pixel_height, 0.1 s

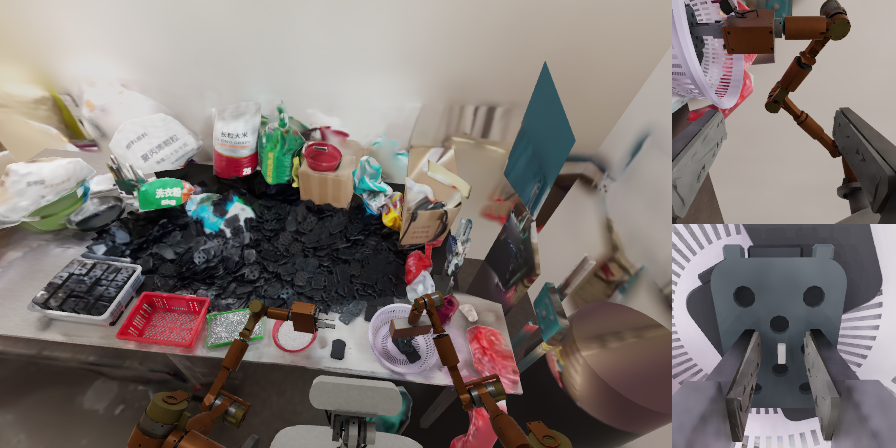R 311 1272 575, 0 100 0, 99 0 14, 19. L 0 1112 566, 99 0 -16, 0 -100 1, 51. Camera 1322, 1 71 70, 100 -1 0

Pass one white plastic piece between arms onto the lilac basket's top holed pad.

R406339050500500500499 L333323210500500500499
